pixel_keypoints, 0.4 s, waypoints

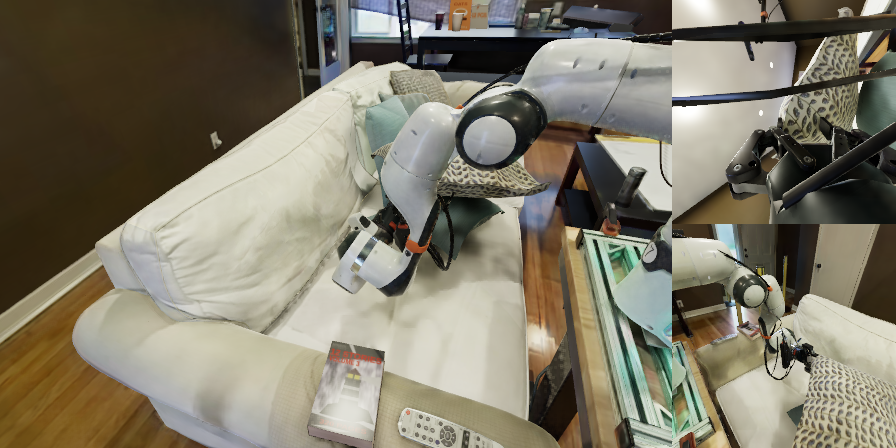R 211 -104 993, 57 -76 32, 30 55 78, 66. Camera 961, -4 -81 -58

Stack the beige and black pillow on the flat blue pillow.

R557493496578434505580454485
